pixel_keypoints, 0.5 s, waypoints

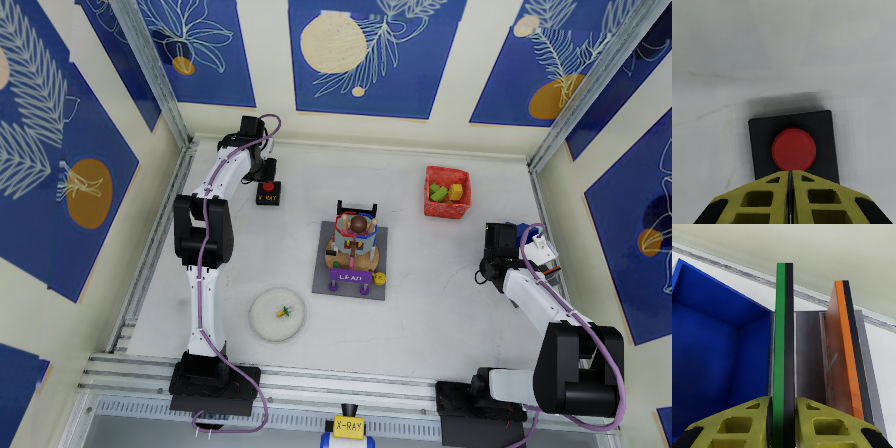R 471 104 930, 71 4 71, 38 82 -43, 10. L -211 -140 1086, 3 12 99, 99 12 -5, 0. Camera 946, 2 -52 -85

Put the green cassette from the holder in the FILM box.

R667560515681557512686567516 L418412500432429500425428500
